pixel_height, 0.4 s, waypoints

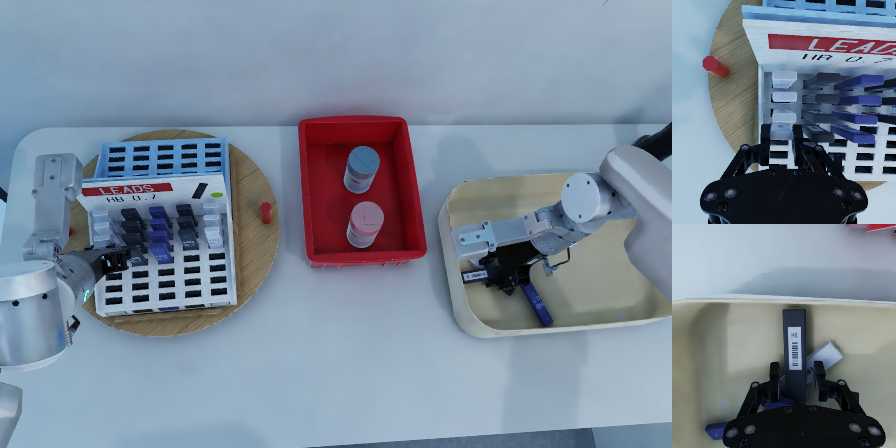R 331 837 251, -21 97 -8, -19 4 98, 31. L -239 728 228, -7 86 50, 99 0 14, 19. Camera 868, 9 93 36, 100 -10 0

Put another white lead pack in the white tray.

R492272026499500500499 L100253138500500500515
